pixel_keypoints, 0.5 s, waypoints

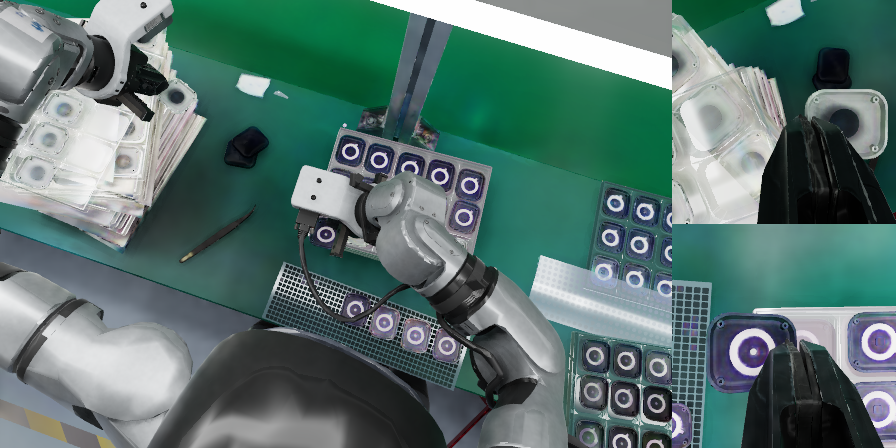R -5 -7 662, -45 7 89, 28 -94 21, 2. L -199 -159 577, 27 -10 96, 75 64 -15, 1. Camera 720, 0 -22 -98

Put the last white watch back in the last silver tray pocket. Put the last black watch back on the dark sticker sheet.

R545495494493513495498495494 L272280508354316504345301503
